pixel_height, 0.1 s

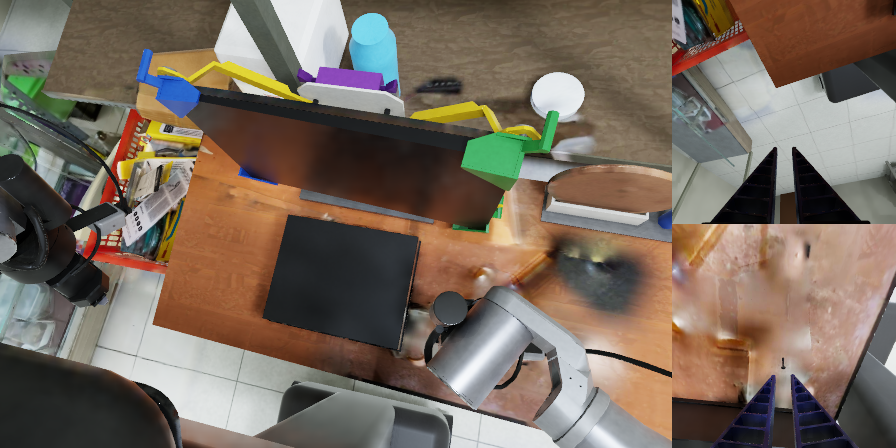R 42 807 -1, 1 100 0, -5 1 -100, 17. L -508 638 71, -14 97 -22, 84 0 -54, 17. Camera 854, -19 95 25, 98 20 0

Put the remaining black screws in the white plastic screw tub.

R453344048500500501501 L100297217500500500501
